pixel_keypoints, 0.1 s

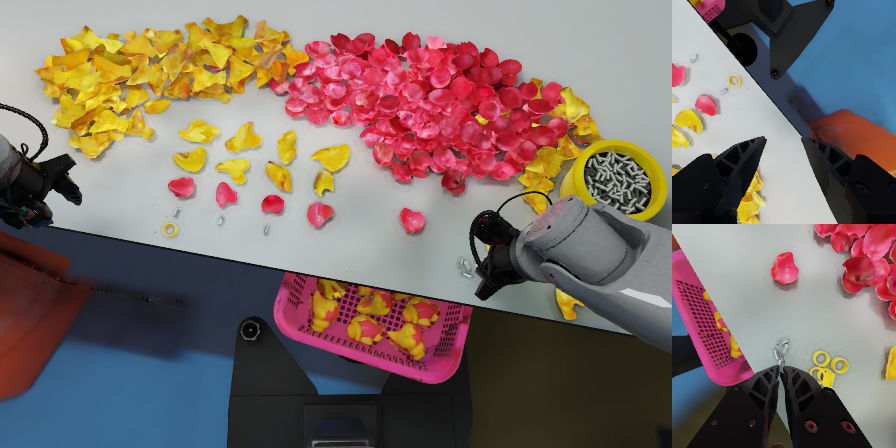R 252 75 804, -15 18 97, 68 -70 23, 6. L -445 -23 773, 1 32 95, -77 60 -20, 43. Camera 853, -1 -32 -95

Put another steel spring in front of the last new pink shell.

R661549504624565505631554503 L179434500209499499245461501
